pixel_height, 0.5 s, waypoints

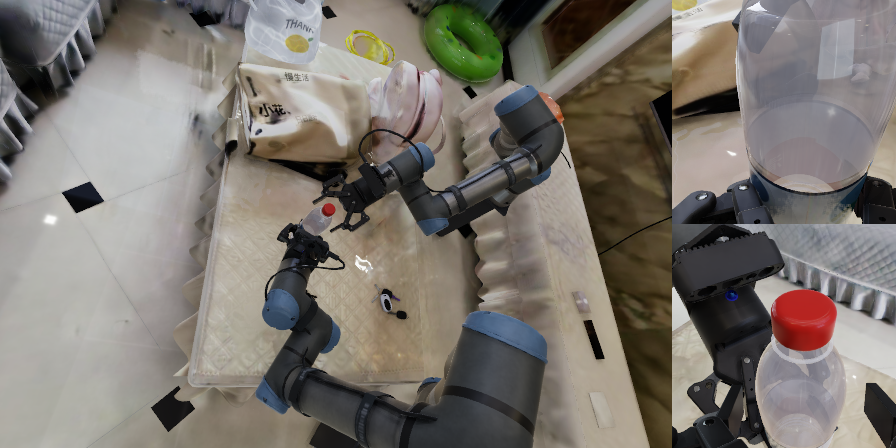R 272 751 375, -72 50 -48, -56 0 83, 81. L 267 833 377, 33 42 84, 93 -1 -36, 52. Camera 957, 35 84 41, 92 -38 0

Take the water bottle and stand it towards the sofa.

R366195270503512495506 L300221125500500500460
